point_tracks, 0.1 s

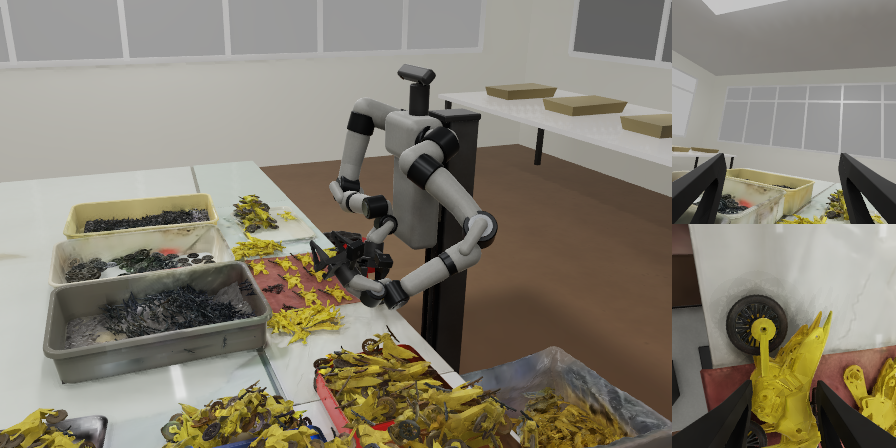R 97 184 1809, -10 99 4, -95 -9 -30, 41. L -32 42 1638, -56 -78 29, 76 -33 56, 70. Camera 825, 0 -94 -34
0: (373.9, 246.5, 1.804)
1: (379.3, 288.4, 1.818)
2: (359.7, 287.2, 1.800)
10: (349.7, 276.9, 1.603)
11: (336.9, 234.1, 1.663)
12: (310.4, 246.0, 1.612)

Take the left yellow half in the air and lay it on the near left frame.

0: (373.6, 247.0, 1.806)
1: (377.2, 288.6, 1.817)
2: (362.1, 287.9, 1.803)
10: (349.6, 276.8, 1.603)
11: (336.9, 234.0, 1.663)
12: (310.3, 246.0, 1.612)
